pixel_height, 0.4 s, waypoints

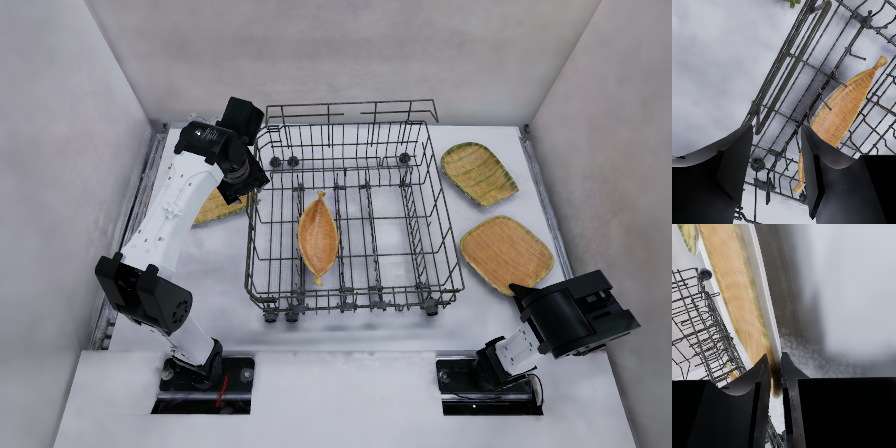R 444 922 389, -13 48 87, 7 88 -47, 7. L -186 703 517, -16 87 46, 83 -13 54, 41. Camera 952, 1 85 53, 100 -1 0

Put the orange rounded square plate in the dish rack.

R515290041497500502493 L210190220538467463501
